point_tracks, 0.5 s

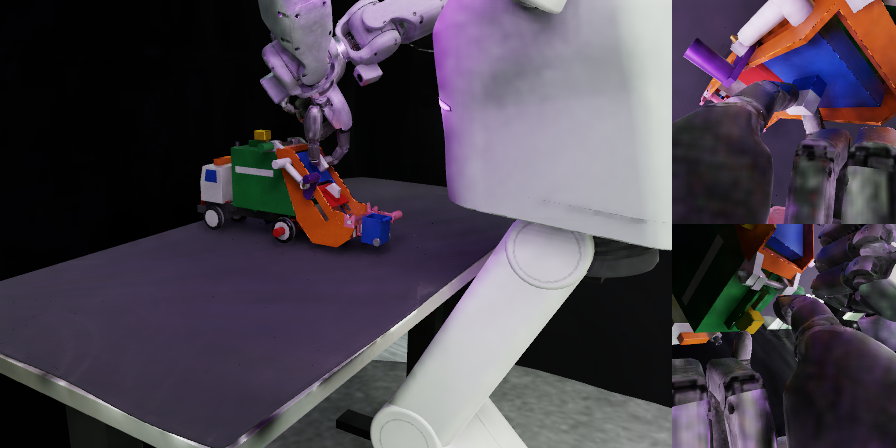R -65 -222 1204, -20 94 -29, 84 1 -55, 31, tips -40 -74 200, -36 -112 198, -18 -75 99, 1 -78 91, 19 -87 80. L -27 -110 1131, -30 86 42, 53 -22 82, 10, tips -39 86 193, -38 104 193, -17 75 101, 3 76 93, 21 82 84. Camera 338, 0 -97 -26
0: (315.7, 56.3, 1.238)
1: (292.0, 110.6, 1.218)
2: (313.3, 108.2, 1.190)
3: (-0.040, -0.074, 0.200)
4: (-0.036, -0.112, 0.198)
5: (-0.018, -0.075, 0.099)
6: (0.001, -0.078, 0.091)
7: (0.019, -0.087, 0.080)
10: (341.1, 101.1, 1.081)
11: (325.8, 162.2, 1.143)
12: (316.8, 164.4, 1.118)
13: (-0.039, 0.086, 0.193)
14: (-0.038, 0.104, 0.193)
15: (-0.017, 0.075, 0.101)
16: (0.003, 0.076, 0.093)
17: (0.021, 0.082, 0.084)

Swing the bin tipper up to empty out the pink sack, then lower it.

0: (325.5, 66.7, 1.245)
1: (303.5, 120.8, 1.220)
2: (325.8, 116.5, 1.189)
3: (-0.040, -0.075, 0.200)
10: (341.1, 101.1, 1.081)
11: (324.3, 162.5, 1.139)
12: (318.3, 164.0, 1.122)
14: (-0.038, 0.103, 0.193)
